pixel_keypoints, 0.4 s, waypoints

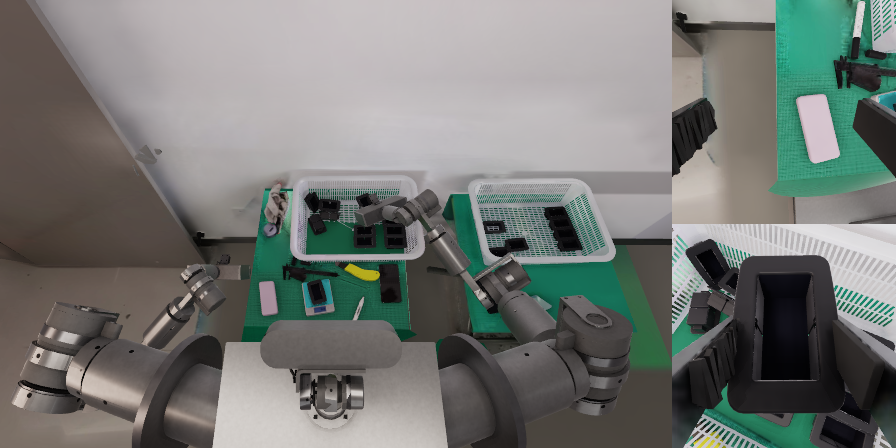R 117 -64 1447, -28 -15 95, 91 -36 21, 49. L -337 158 1322, 13 10 99, 99 -1 -13, 86. Camera 1440, 1 -48 -88

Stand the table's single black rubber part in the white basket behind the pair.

R537483587523479584529476578 L385572500414570500386570499
